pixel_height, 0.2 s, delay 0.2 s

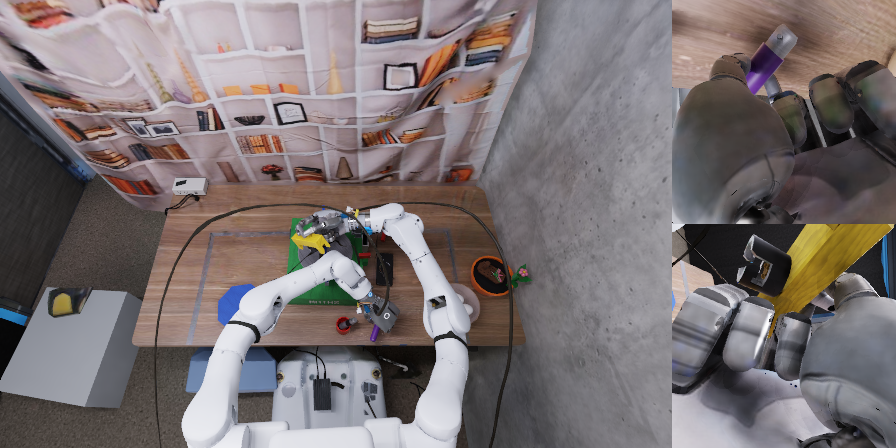R -90 872 464, -65 -26 -71, 66 -66 -36, 14, tips -46 -151 229, -44 -172 228, -19 -137 132, 1 -142 128, 18 -151 119. L 166 1247 293, 5 96 29, 93 6 -36, 19, tips -76 150 220, -77 180 221, -42 139 132, -21 145 131, -2 149 119. Camera 1304, 1 87 49, 100 -1 0

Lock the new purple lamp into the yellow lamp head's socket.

R302233431500500500486t500500500i500500500m500500500 L377325137508477474481
